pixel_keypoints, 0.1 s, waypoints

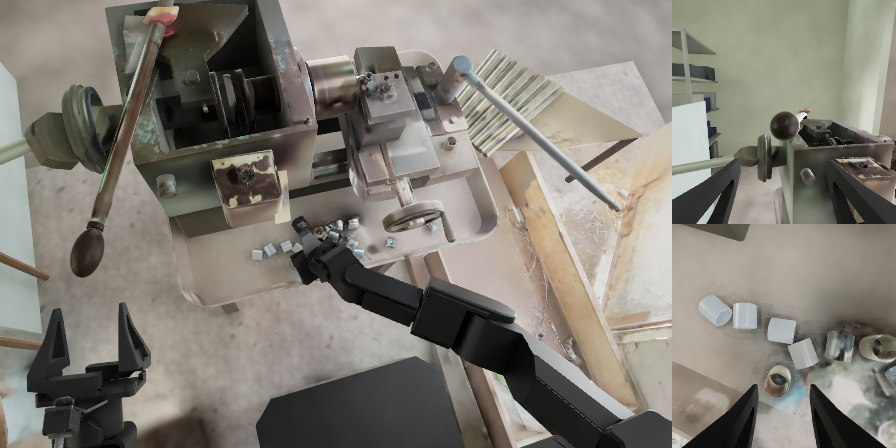R -79 79 1102, -46 0 89, 78 -48 41, 39. L -286 107 551, -8 -100 4, 98 -7 16, 68. Camera 1797, 13 -31 -94

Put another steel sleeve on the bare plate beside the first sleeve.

R489556504455563503478541505 L263791501298630501214642500
